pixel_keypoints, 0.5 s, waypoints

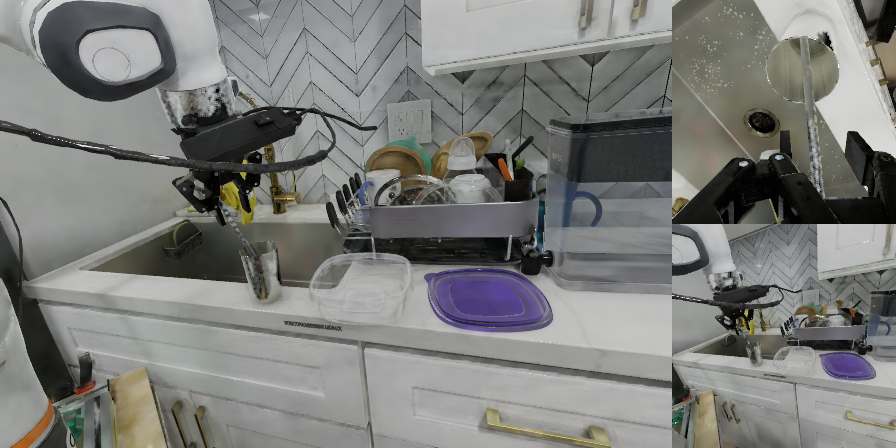R -174 -20 559, 4 75 66, -74 47 -48, 45. Camera 557, -11 -94 -33

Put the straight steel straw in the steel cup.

R490337500527424475493440537
